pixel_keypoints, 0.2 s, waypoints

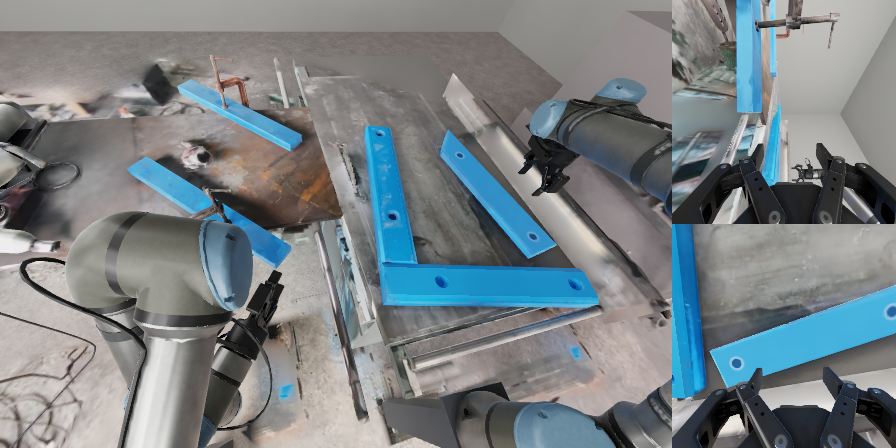R 613 -126 832, -10 54 84, -7 -84 53, 88. L -136 132 621, 36 -76 54, 10 -55 -83, 80. Camera 705, 9 -54 -84

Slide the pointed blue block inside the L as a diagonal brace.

R707388569690447563671413557 L416654500442569495445593505
